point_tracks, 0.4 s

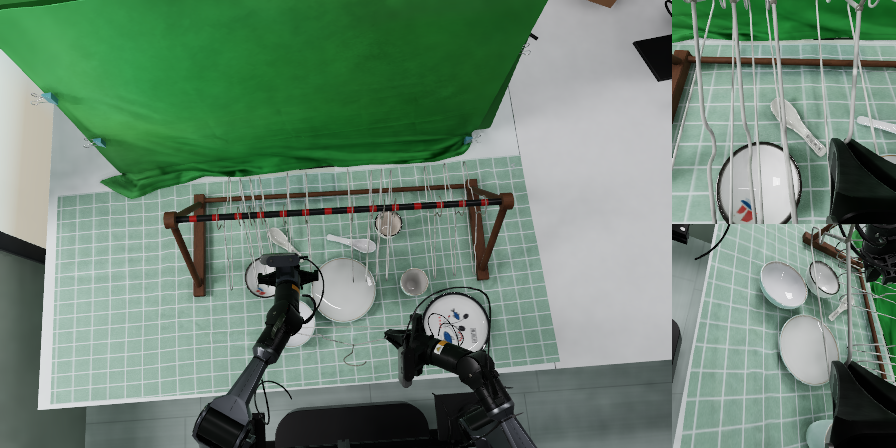R 128 257 1270, -70 -16 70, -5 -96 -27, 2. L -116 90 1380, -3 -51 86, 100 -6 1, 2. Camera 1524, 0 -24 -97
0: (434.3, 352.0, 1.187)
1: (391.5, 339.8, 1.273)
2: (391.3, 331.0, 1.267)
10: (287.5, 289.2, 1.276)
11: (294.0, 259.7, 1.380)
12: (285.1, 260.2, 1.380)

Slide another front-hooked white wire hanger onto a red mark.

0: (434.4, 351.9, 1.187)
1: (391.6, 339.3, 1.273)
2: (391.3, 331.4, 1.267)
10: (287.6, 289.2, 1.277)
11: (296.5, 259.6, 1.380)
12: (282.7, 260.4, 1.380)
